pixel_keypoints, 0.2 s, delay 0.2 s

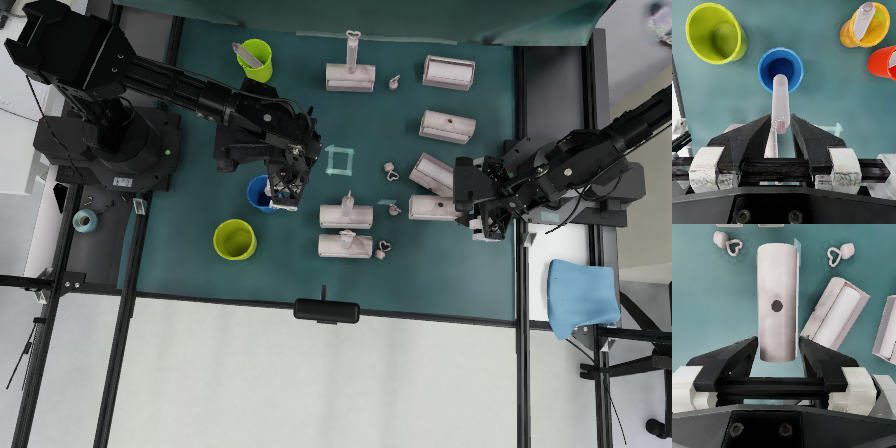R 248 -34 813, -38 13 92, 5 -98 17, 45. L -100 -86 761, -27 18 95, 6 -98 20, 19. Camera 901, 1 -20 -98

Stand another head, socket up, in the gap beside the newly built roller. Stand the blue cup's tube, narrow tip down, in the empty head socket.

R653421460607456468608440460 L449383464446414469446430474
